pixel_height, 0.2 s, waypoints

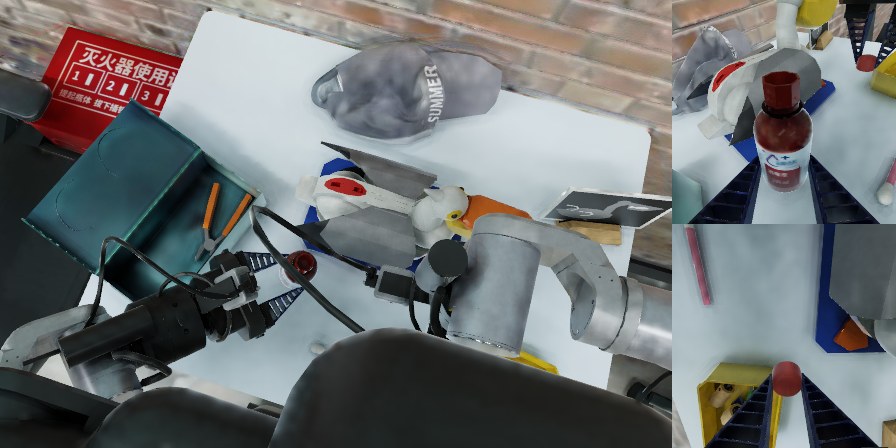R 153 796 85, -5 100 1, 29 0 96, 29. L -60 793 140, 82 38 43, 42 12 -90, 45. Camera 872, 0 97 26, 100 0 0

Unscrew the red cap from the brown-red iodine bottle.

R445314051499498495471 L294273078500500500455
